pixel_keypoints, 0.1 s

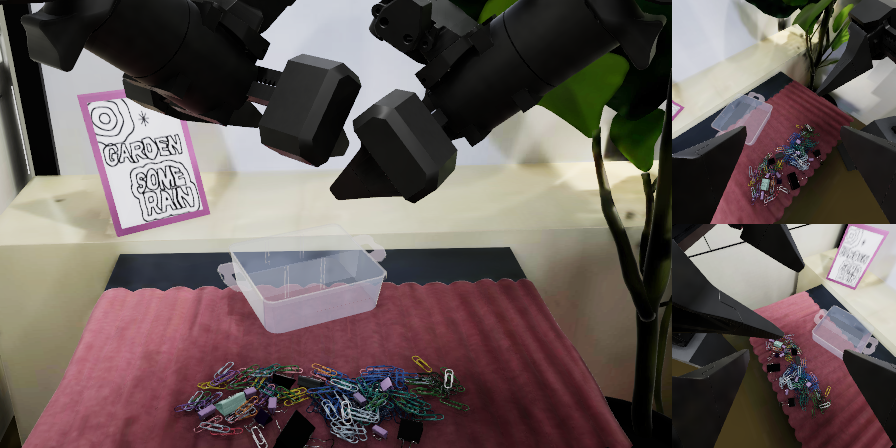R 28 -44 540, -66 45 60, 45 -41 79, 86. L -33 -70 546, 52 28 81, 75 30 -59, 86. Camera 462, 0 -89 -45

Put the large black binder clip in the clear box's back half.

R679274493 L348267505510400506408354504
